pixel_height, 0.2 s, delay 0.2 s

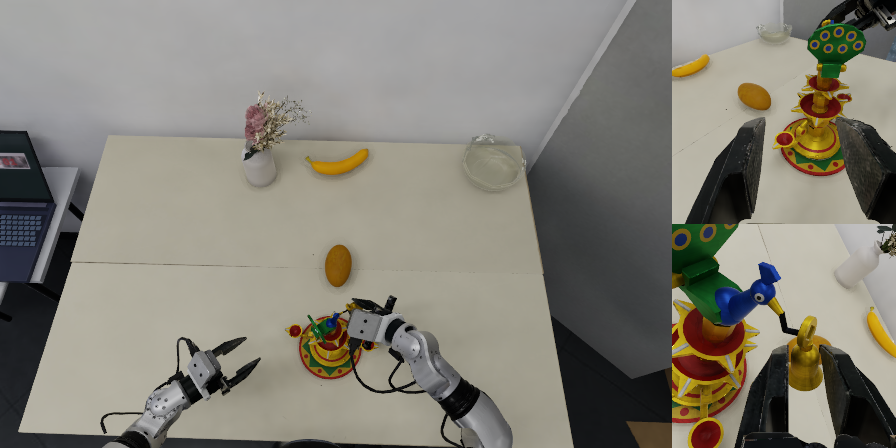R 21 913 284, -65 49 58, 32 -51 80, 17. L -183 906 195, 78 17 60, 61 0 -79, 43. Camera 1107, -1 89 46, 100 2 0

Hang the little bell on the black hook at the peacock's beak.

R352309187499499500483 L248351201500500500501
